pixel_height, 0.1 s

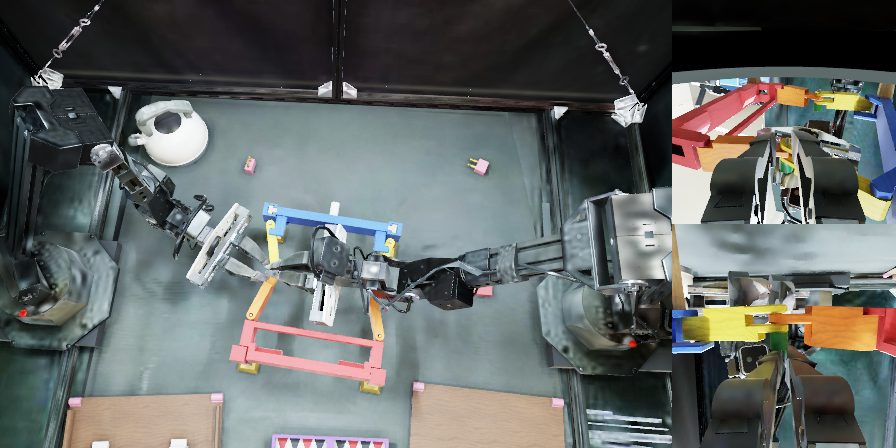R -89 794 213, -96 25 15, -16 0 -99, 0. L -100 846 222, 87 -3 -50, 50 0 87, 11. Camera 924, 1 94 35, 100 -1 0

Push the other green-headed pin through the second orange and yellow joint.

R270267153501500501500 L260270069502500502499
